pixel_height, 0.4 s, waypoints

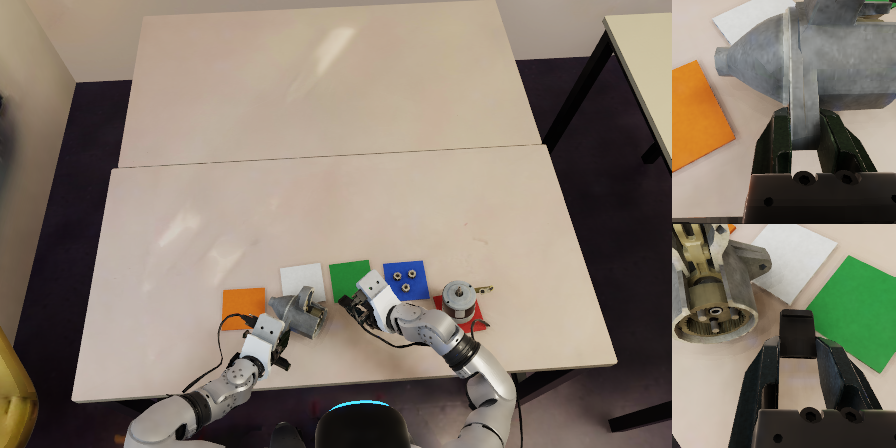R 34 1013 362, -64 63 44, 68 20 71, 23. L -112 1030 311, 35 60 72, 90 -1 -43, 16. Camera 1085, 0 88 48, 100 0 0

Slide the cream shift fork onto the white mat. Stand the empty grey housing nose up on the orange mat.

R329292059504523483484 L260318056522514496484
